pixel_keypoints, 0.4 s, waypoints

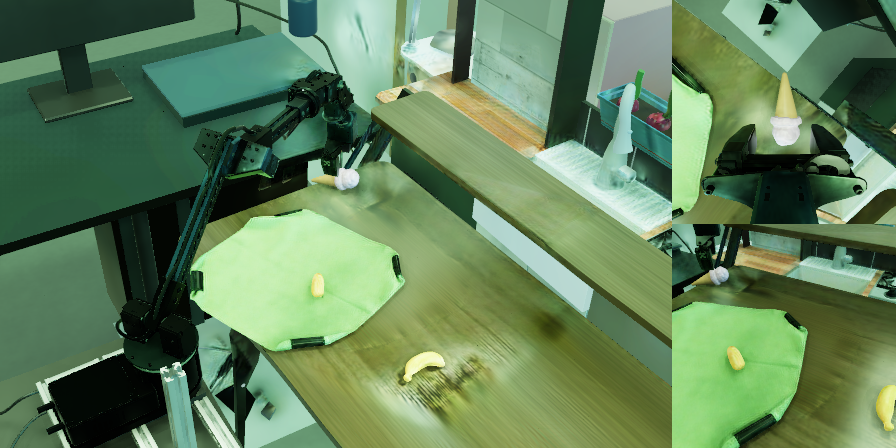R 4 -114 1520, 9 68 73, 33 -71 62, 56. Camera 918, 0 -79 -62

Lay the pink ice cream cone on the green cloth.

R498355523497454522512411521
